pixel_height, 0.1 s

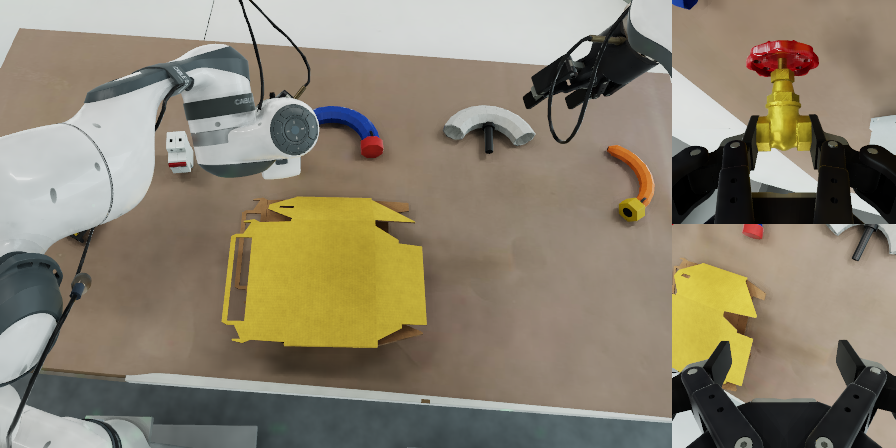R 332 628 503, -37 92 10, 90 34 26, 87. L -136 841 621, -26 76 59, -61 34 -71, 39. Camera 965, 1 90 43, 100 -2 0

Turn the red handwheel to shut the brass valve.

R521113324511490513501 L257123146493501483461
